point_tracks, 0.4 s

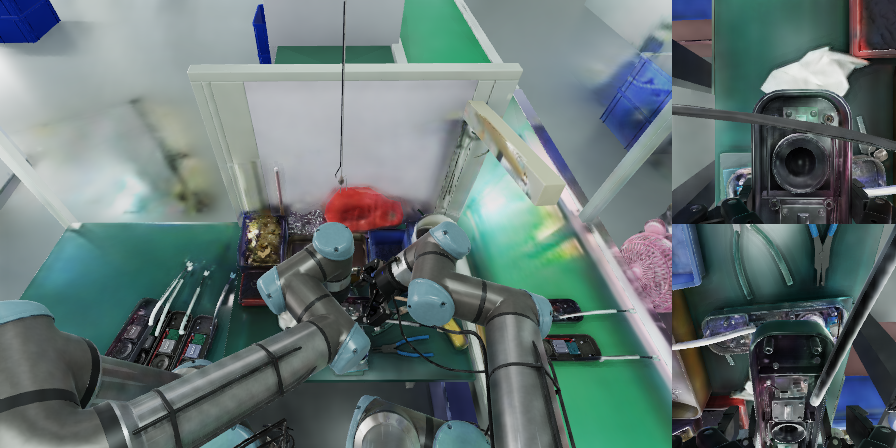R 52 193 855, -53 54 65, 2 78 -62, 88. L -6 221 889, 0 62 78, -2 -78 62, 74. Camera 980, 0 -63 -78
0: (388.7, 282.4, 0.776)
1: (356.4, 283.9, 0.889)
2: (359.0, 324.8, 0.821)
10: (333.6, 288.9, 0.795)
11: (333.4, 294.9, 0.918)
12: (333.9, 329.7, 0.860)

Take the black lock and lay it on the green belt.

0: (374.2, 291.7, 0.809)
1: (344.7, 292.7, 0.920)
2: (346.3, 331.3, 0.855)
10: (333.5, 289.0, 0.795)
11: (333.4, 299.1, 0.911)
12: (333.7, 325.2, 0.867)
